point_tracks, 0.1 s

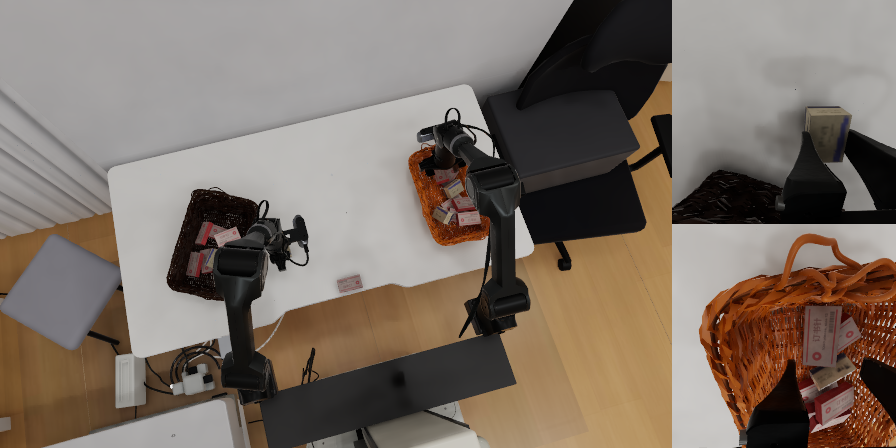R 313 -154 1454, 13 35 93, 96 -27 -4, 64. L -158 78 1418, 3 28 96, 26 92 -28, 35. Camera 1428, 0 -29 -96
0: (445.8, 151.7, 1.343)
1: (428.9, 175.3, 1.456)
2: (456.7, 167.6, 1.453)
10: (274.3, 240.6, 1.303)
11: (283.0, 260.3, 1.410)
12: (278.6, 242.1, 1.426)

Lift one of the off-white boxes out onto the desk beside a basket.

0: (444.3, 154.5, 1.370)
1: (427.5, 176.6, 1.484)
2: (454.6, 169.1, 1.481)
10: (275.0, 241.9, 1.320)
11: (281.9, 255.5, 1.432)
12: (280.3, 249.1, 1.438)
